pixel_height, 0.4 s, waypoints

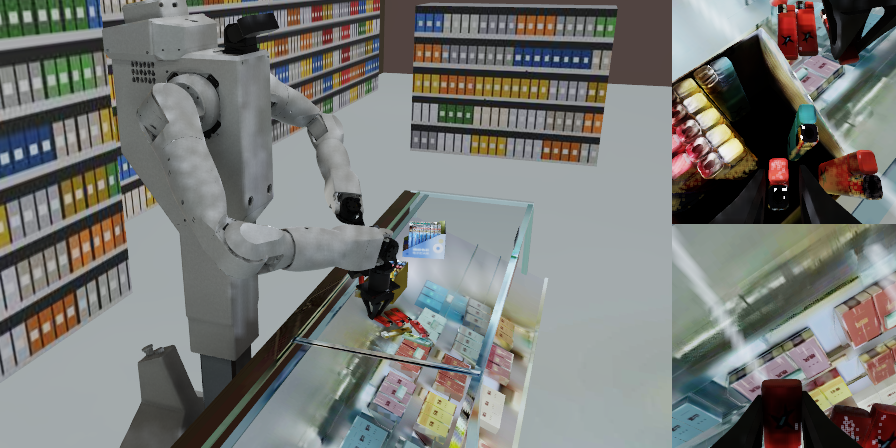R 106 877 1689, -8 99 12, 79 -1 62, 23. L 105 825 1853, 32 69 -65, -90 0 -44, 21. Camera 891, 0 34 94, 100 0 0

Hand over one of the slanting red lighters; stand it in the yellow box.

R374303043498497498495 L371263092500500500501
